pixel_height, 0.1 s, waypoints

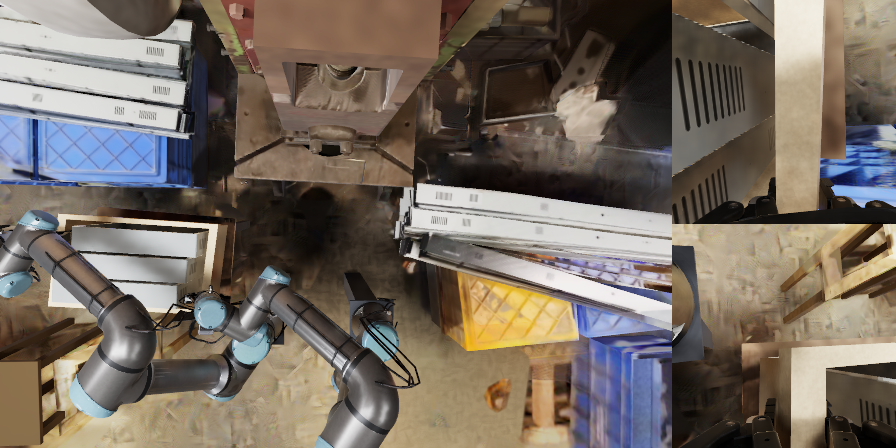R -360 1281 -293, -30 95 -7, -95 -29 12, 36. L -793 1284 -86, 27 96 12, -96 25 13, 34. Camera 1539, 5 100 -5, 100 -5 0

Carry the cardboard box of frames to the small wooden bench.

R205295252500499500464 L068232247499498499466
